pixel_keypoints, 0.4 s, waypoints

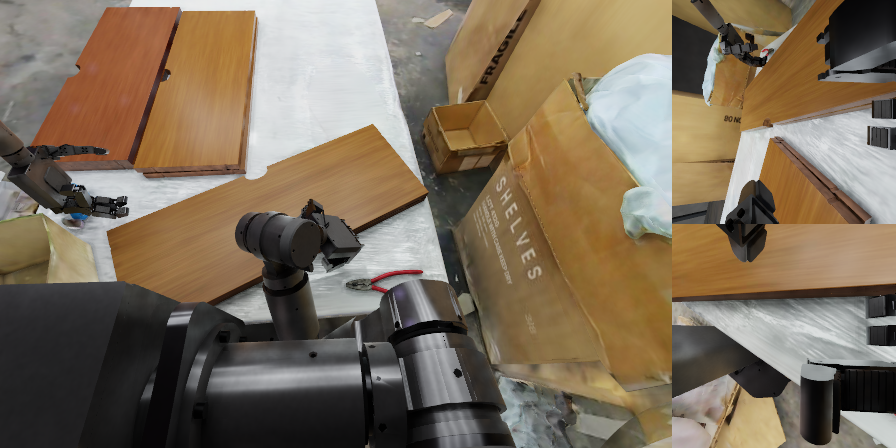R -59 70 694, -62 49 61, -78 -38 -49, 121, tips -61 -29 152, -100 -166 147, -77 -187 143, -6 -90 62. L -583 -118 717, 84 -34 42, 12 87 48, 121, tips -61 51 146, -91 186 128, -70 213 122, -11 105 32. Camera 758, 2 -44 -90

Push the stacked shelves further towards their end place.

R507509506500556508451527503t500500500m500500500r500500499 L221458520293476520264396516t501501500i500500500m500500500r500500500
